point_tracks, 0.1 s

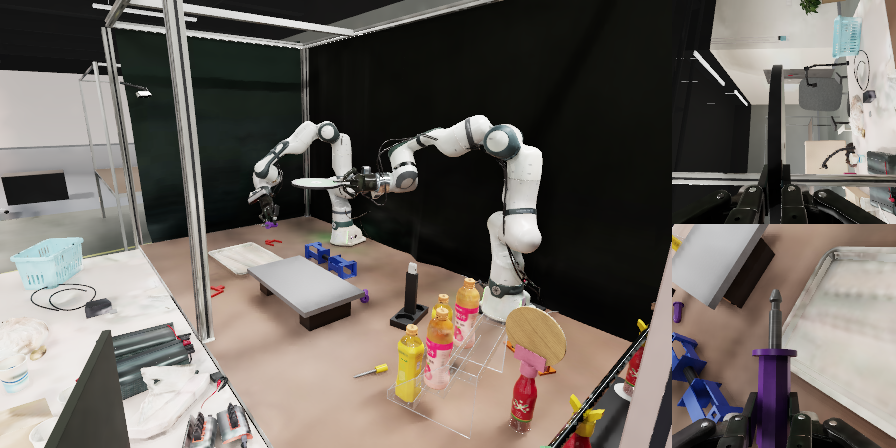R -349 -1 2069, 30 86 -41, -81 46 36, 28. L 3 -170 1577, -97 4 -24, -3 96 29, 11. Camera 755, 0 -96 -28
0: (267.4, 205.4, 2.118)
1: (275.7, 221.8, 2.060)
2: (269.2, 225.8, 2.077)
10: (364.0, 182.8, 1.605)
11: (336.5, 187.0, 1.581)
12: (336.8, 179.6, 1.572)

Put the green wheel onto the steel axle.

0: (265.6, 207.5, 2.103)
1: (273.9, 224.1, 2.050)
2: (271.1, 226.0, 2.055)
10: (357.9, 179.7, 1.639)
11: (330.9, 182.6, 1.616)
12: (330.9, 177.9, 1.610)
